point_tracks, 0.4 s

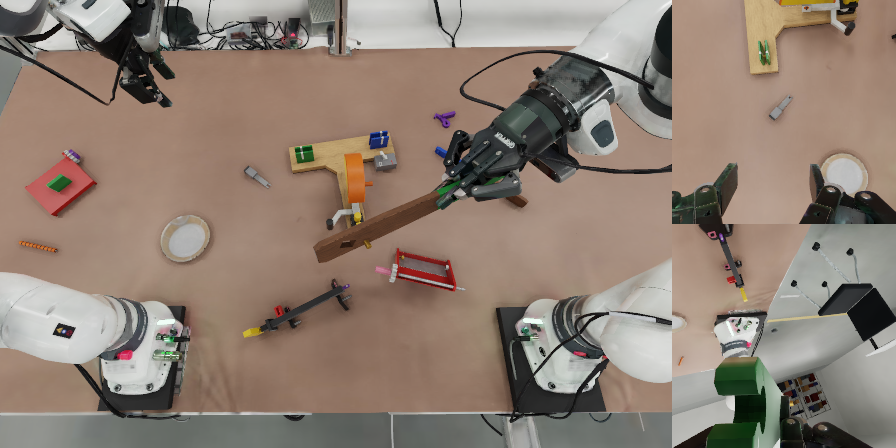R 155 -40 482, -73 64 25, 41 69 -60, 10. L -333 -265 655, 19 29 94, 10 94 -32, 61. Camera 934, -1 -35 -94
0: (513.9, 138.4, 0.453)
1: (436.8, 190.0, 0.491)
2: (449.3, 203.5, 0.473)
10: (118.0, 40.4, 0.542)
11: (165.7, 106.8, 0.642)
12: (168.0, 73.4, 0.668)

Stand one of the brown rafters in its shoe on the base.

0: (513.0, 135.0, 0.449)
1: (437.7, 189.7, 0.481)
2: (446.3, 198.5, 0.469)
10: (117.9, 40.4, 0.542)
11: (165.6, 106.9, 0.642)
12: (168.0, 73.3, 0.668)
